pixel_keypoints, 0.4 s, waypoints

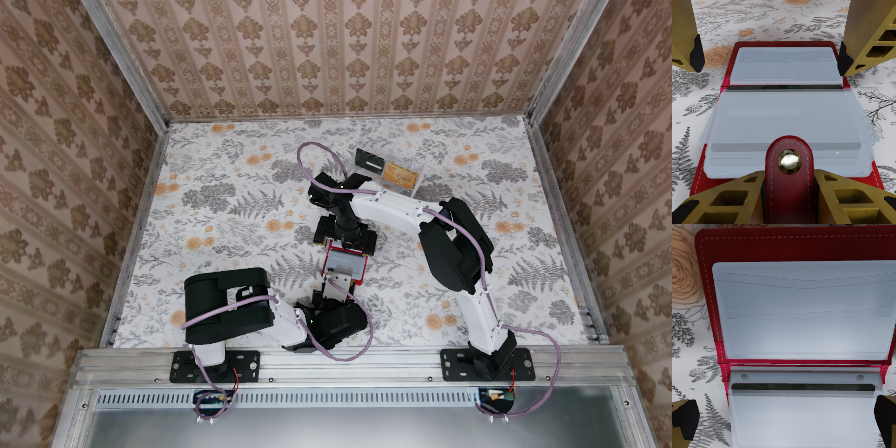R 22 56 1011, -4 49 87, 97 22 -8, 94. L 12 139 995, 22 -57 79, 97 20 -12, 21. Camera 954, -3 -49 -87

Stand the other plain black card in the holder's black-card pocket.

R513500508489528510535543505 L494639500509586501501582499
